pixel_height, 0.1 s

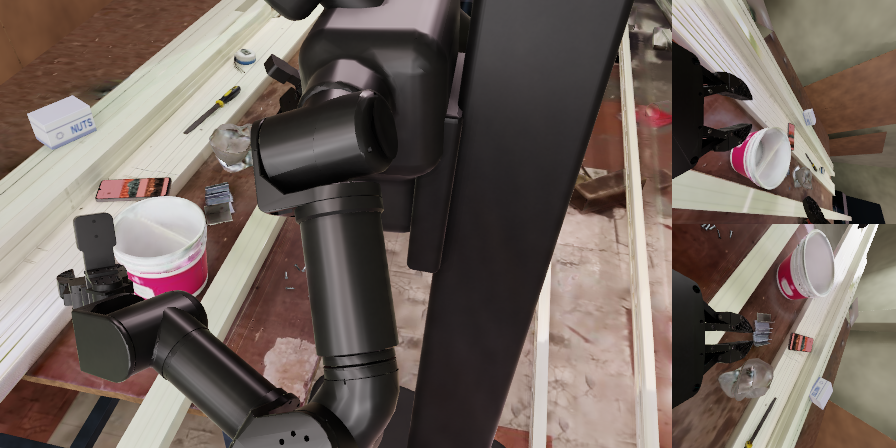R -177 785 1168, -70 70 -10, -24 -11 96, 15. L -402 723 705, -46 46 76, 88 18 43, 46. Camera 930, 0 66 76, 100 0 0

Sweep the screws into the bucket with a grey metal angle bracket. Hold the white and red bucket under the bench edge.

R248172105503496494498 L107260220488530499499
